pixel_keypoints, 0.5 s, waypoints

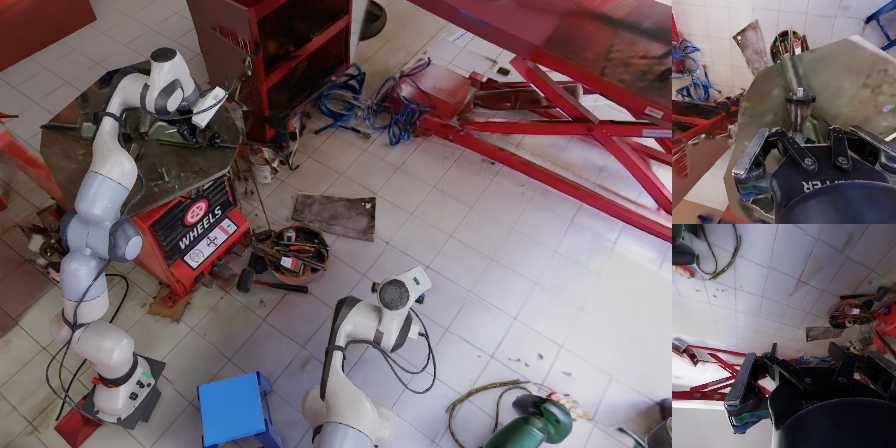R 181 197 1510, 15 11 98, -96 -21 17, 88. L -428 -287 1686, 7 46 88, -45 81 -38, 63. Camera 1252, 0 -57 -82

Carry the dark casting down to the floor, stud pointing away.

L357341518363389519375364516
